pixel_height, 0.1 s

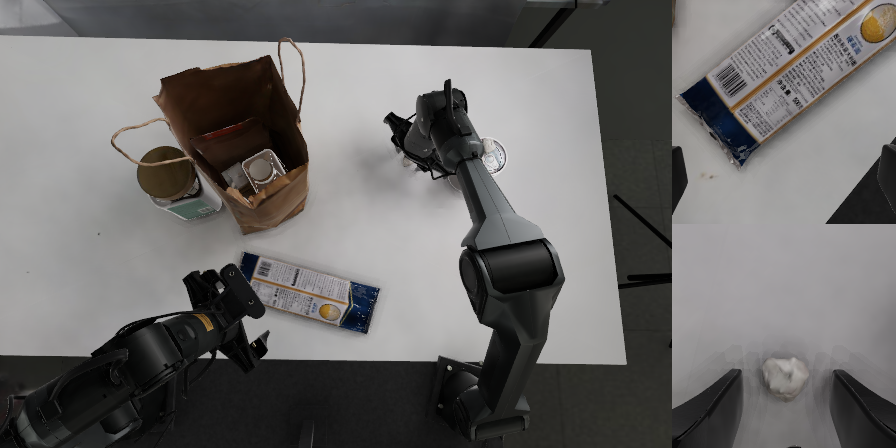R 172 724 269, 1 100 3, 70 1 -71, 47. L -136 609 -36, 24 96 16, 60 -1 -80, 99. Camera 747, 2 99 17, 100 -2 0

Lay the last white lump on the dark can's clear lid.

R410159009497500499499 L244309138500500500501
